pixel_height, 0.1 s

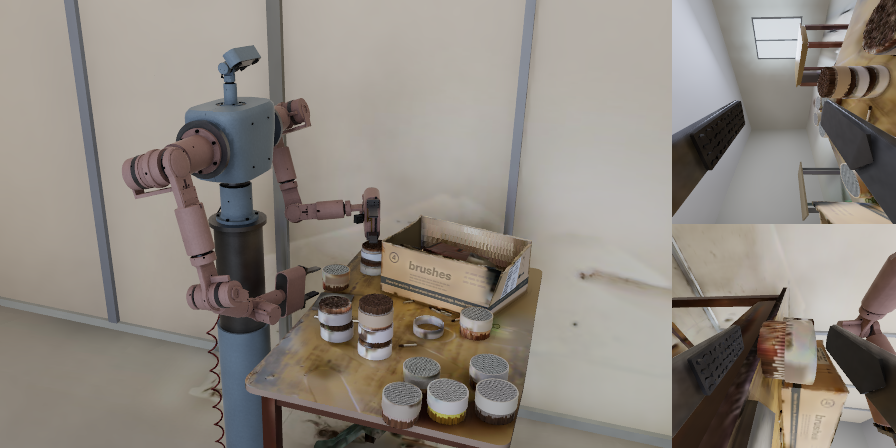R -72 922 1959, 57 11 82, 7 -99 9, 81. L 114 671 1800, -2 0 -100, 1 100 -1, 74. Camera 953, 0 34 94, 100 0 0

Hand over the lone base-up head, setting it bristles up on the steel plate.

R320279031501500500501 L374228282500500500508
